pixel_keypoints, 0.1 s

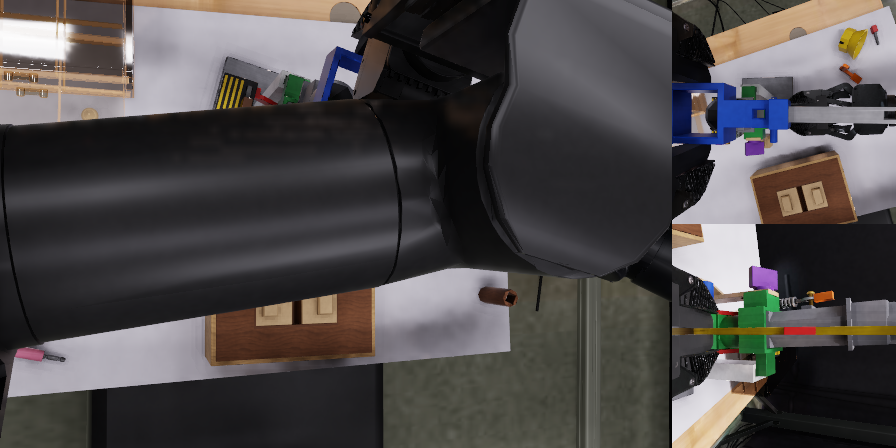R 7 -91 730, -97 -22 -6, 21 -97 11, 6. L 12 -108 508, -29 -2 96, -28 96 -6, 50. Camera 876, 30 -4 -95

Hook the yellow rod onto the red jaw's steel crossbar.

R604418500505397501508372500 L568254521506332518515283514
